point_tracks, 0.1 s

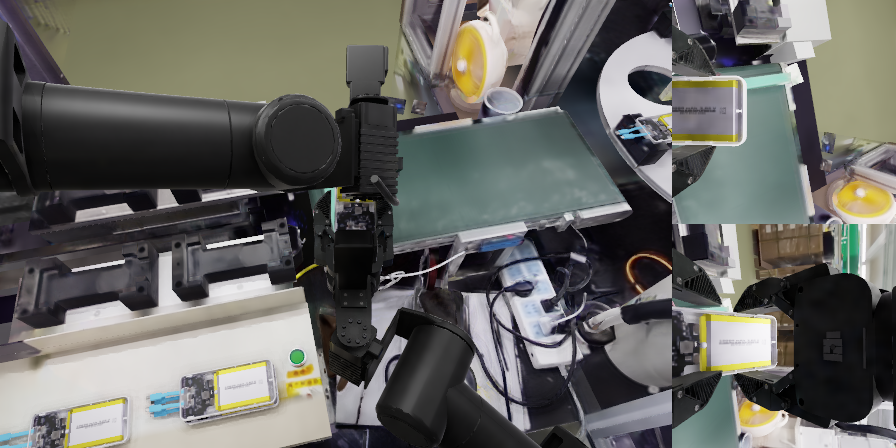R 32 -41 664, 1 -76 65, 100 1 -1, 68. L 32 -84 666, 1 -5 100, 100 2 0, 68. Camera 853, 0 -53 -85
0: (358.1, 261.1, 0.586)
1: (328.3, 197.3, 0.664)
2: (384.9, 197.8, 0.663)
10: (361.0, 162.3, 0.546)
11: (385.1, 170.4, 0.665)
12: (328.7, 169.5, 0.666)

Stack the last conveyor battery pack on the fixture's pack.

0: (358.1, 261.1, 0.586)
1: (333.0, 197.5, 0.664)
2: (380.0, 197.9, 0.663)
10: (360.9, 162.2, 0.546)
11: (379.0, 170.3, 0.665)
12: (334.8, 169.6, 0.666)
